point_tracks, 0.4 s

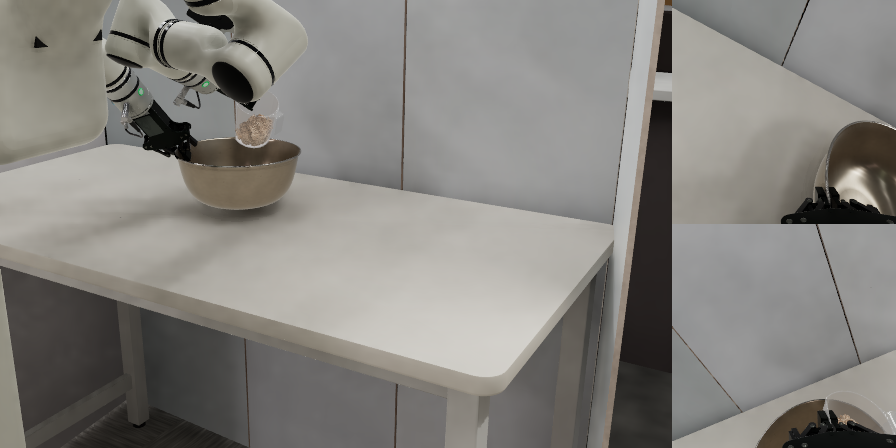R -141 -205 1321, 36 11 93, 76 54 -36, 2. L -269 -122 1416, 39 53 75, 92 -24 -30, 7. Camera 441, 0 -95 -32
0: (213.3, 78.9, 1.210)
1: (245.3, 95.8, 1.325)
2: (255.0, 102.4, 1.317)
10: (144.6, 111.3, 1.325)
11: (189.6, 152.8, 1.412)
12: (176.5, 156.8, 1.420)

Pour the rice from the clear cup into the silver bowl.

0: (214.2, 112.0, 1.219)
1: (236.6, 112.5, 1.337)
2: (245.5, 120.0, 1.335)
10: (132.5, 115.9, 1.309)
11: (177.8, 158.2, 1.395)
12: (168.0, 161.2, 1.401)
